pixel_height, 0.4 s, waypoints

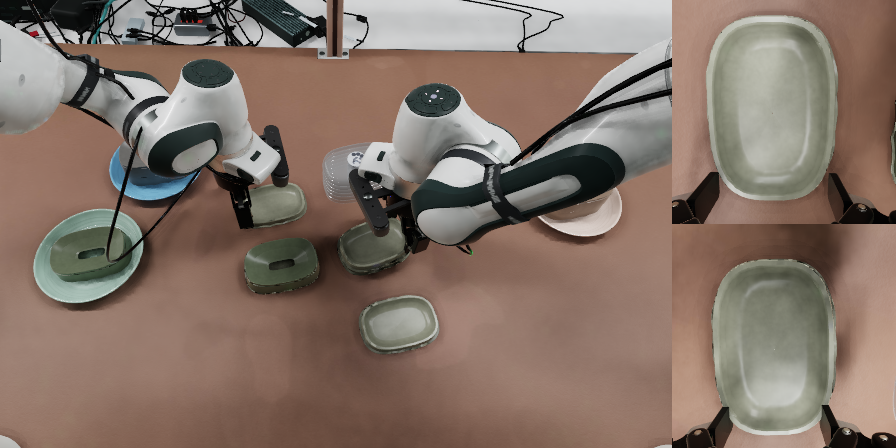R 134 776 440, 0 100 0, -37 0 93, 75. L -177 792 504, 0 100 0, 24 0 -97, 88. Camera 802, 1 86 51, 100 -1 0

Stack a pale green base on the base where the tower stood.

R399232026500500500465 L247209010500500499500
